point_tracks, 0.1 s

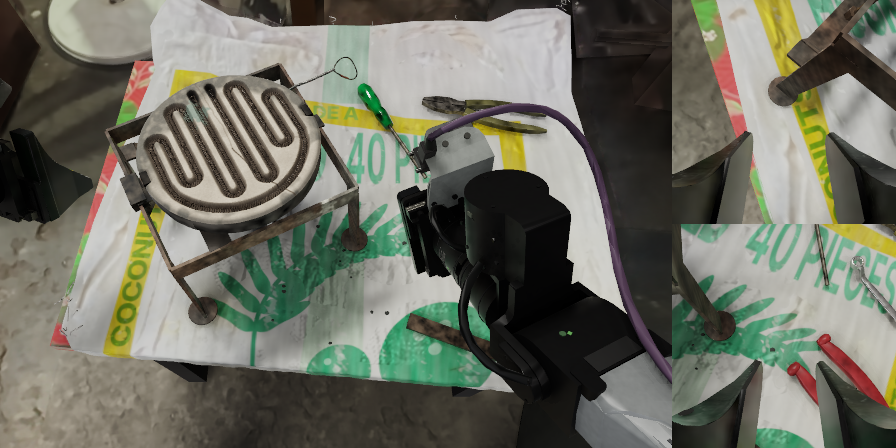R 109 -8 549, -23 -53 82, 94 -35 3, 37. L -332 -59 579, 39 -46 80, 92 26 -30, 51. Camera 621, 2 -45 -89
0: (479.2, 281.9, 0.451)
1: (407.3, 225.4, 0.548)
2: (453.2, 208.2, 0.550)
10: (-34.4, 221.0, 0.484)
11: (86.7, 182.8, 0.569)
12: (43.7, 169.4, 0.590)

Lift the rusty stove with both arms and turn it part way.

0: (436.9, 291.3, 0.478)
1: (371.3, 212.2, 0.547)
2: (417.0, 197.9, 0.552)
10: (-8.2, 221.2, 0.538)
11: (102.5, 182.4, 0.605)
12: (64.8, 155.1, 0.620)
